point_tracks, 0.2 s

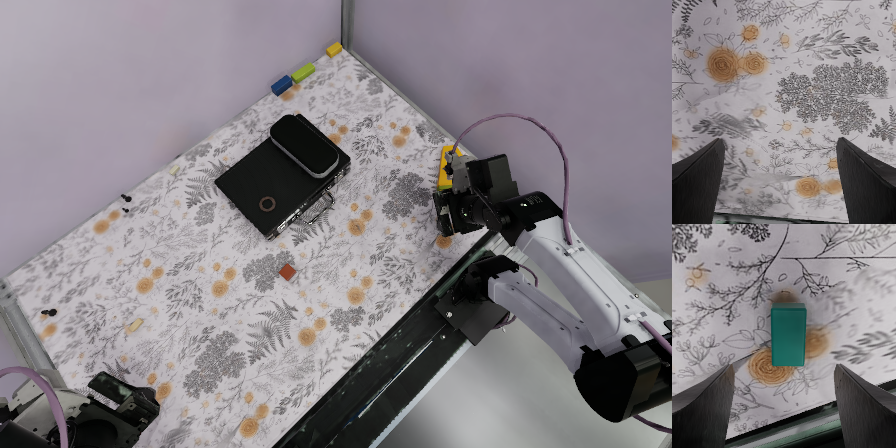R 275 -6 742, -12 -10 99, 96 -27 9, 61. L -332 297 497, -41 -9 91, 67 -71 23, 70. Camera 765, 0 -31 -95
0: (480.8, 226.9, 0.623)
1: (435.7, 226.2, 0.738)
2: (467.2, 216.9, 0.746)
10: (109.4, 471.3, 0.388)
11: (150.9, 386.9, 0.508)
12: (104.7, 434.3, 0.487)

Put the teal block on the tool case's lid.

0: (480.8, 227.0, 0.624)
1: (435.9, 226.1, 0.738)
2: (467.0, 217.0, 0.746)
10: (109.3, 484.7, 0.386)
11: (152.1, 397.5, 0.506)
12: (104.6, 445.7, 0.484)
